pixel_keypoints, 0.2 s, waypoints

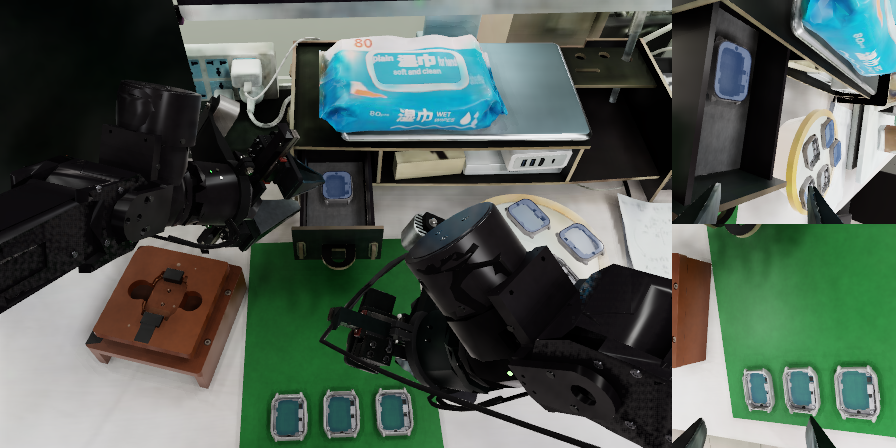R 38 112 508, -43 21 88, 87 36 35, 48. L -34 -30 597, 69 -3 72, 57 -58 -58, 44. Camera 604, 0 -60 -80

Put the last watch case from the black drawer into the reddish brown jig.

R668666497523644464582688488 L397429515496423540458466525
